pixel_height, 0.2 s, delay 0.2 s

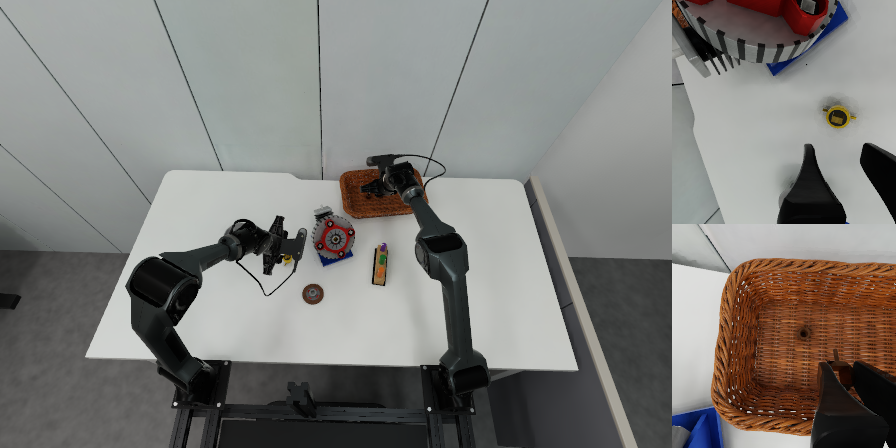R 162 905 691, -11 89 45, 98 2 20, 22. L -146 906 476, 14 91 39, -19 41 -89, 43. Camera 1014, 1 85 52, 100 -2 0

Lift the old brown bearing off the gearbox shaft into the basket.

R380196050506499498478 L285251064448470478501
